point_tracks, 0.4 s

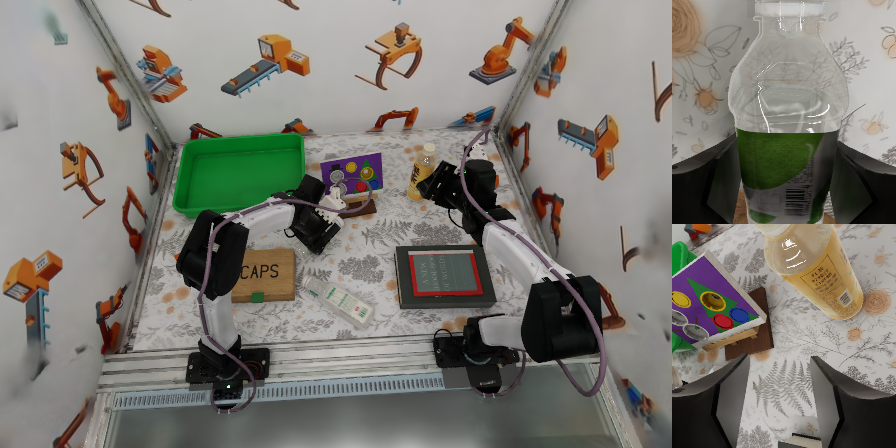R 245 -96 961, -25 -50 83, 88 24 42, 49. L -65 53 1064, 30 27 91, 67 62 -40, 61. Camera 950, -2 -52 -85
0: (452.9, 208.7, 0.862)
1: (418.9, 183.4, 0.947)
2: (439.2, 190.9, 0.976)
10: (297.4, 232.0, 0.955)
11: (322.9, 251.5, 1.048)
12: (304.9, 233.6, 1.081)

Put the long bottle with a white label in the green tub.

0: (452.9, 208.7, 0.862)
1: (418.8, 183.4, 0.947)
2: (439.3, 191.0, 0.976)
10: (297.4, 232.0, 0.955)
11: (321.9, 250.6, 1.050)
12: (305.8, 234.5, 1.079)
